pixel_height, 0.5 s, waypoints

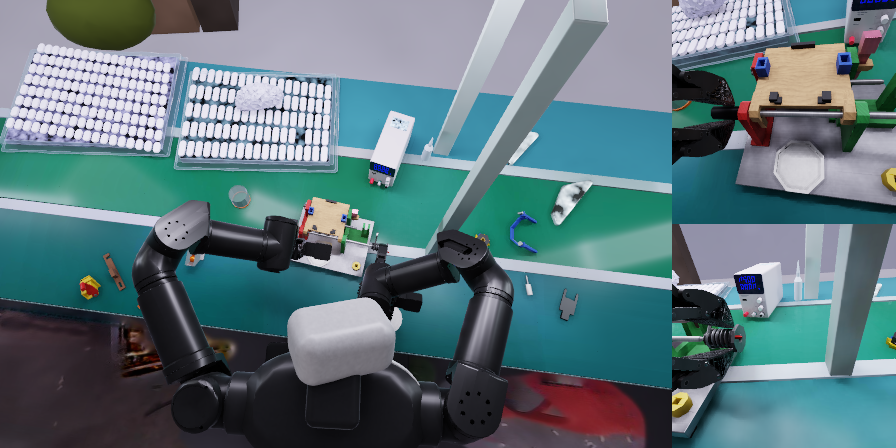R 138 1282 373, 18 57 80, -13 82 -56, 27. L -136 1282 441, 4 86 50, -19 50 -85, 18. Camera 1389, 0 94 34, 100 0 0

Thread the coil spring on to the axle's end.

R379249106500500500473 L294229106500500500482
